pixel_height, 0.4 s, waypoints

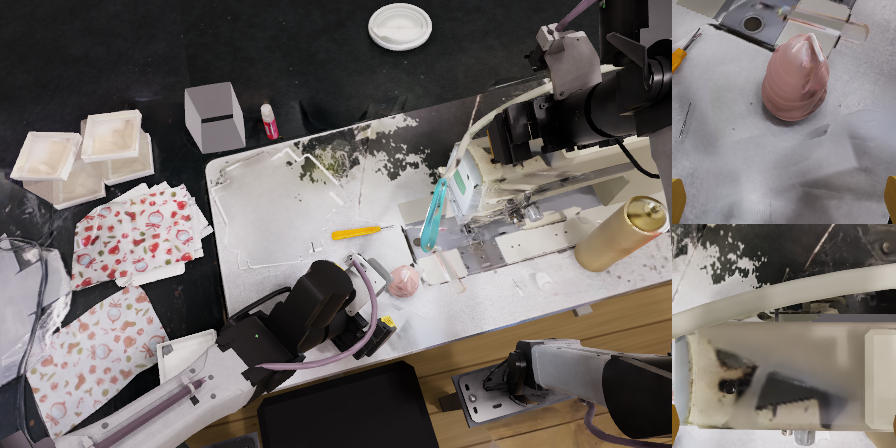R 234 479 342, -12 88 46, 97 0 26, 94. L 6 684 182, 53 73 44, 66 -2 -75, 88. Camera 780, -5 91 41, 100 5 0

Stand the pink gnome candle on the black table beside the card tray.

R541130301500500500501 L376296095502499502501
